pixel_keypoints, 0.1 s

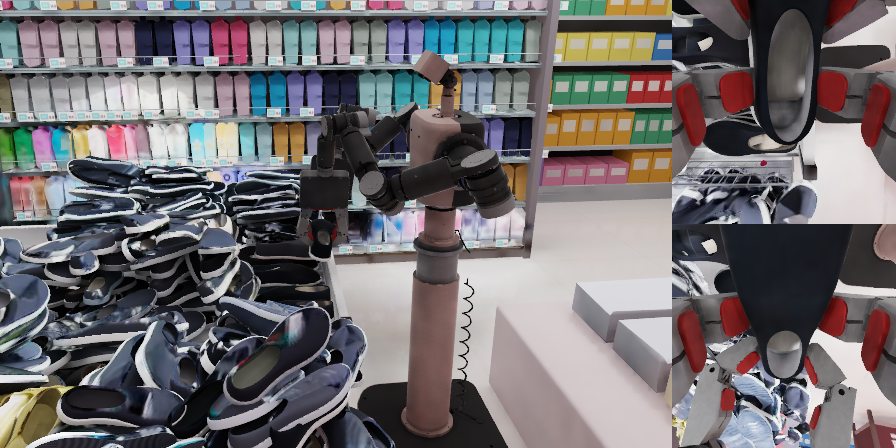R -49 44 1933, -16 99 -1, 98 16 13, 41. L -45 63 1882, -5 81 59, 100 2 6, 30. Camera 1015, 0 -94 -34

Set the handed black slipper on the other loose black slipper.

R491466499482519500488521497 L486485500489531498482530499
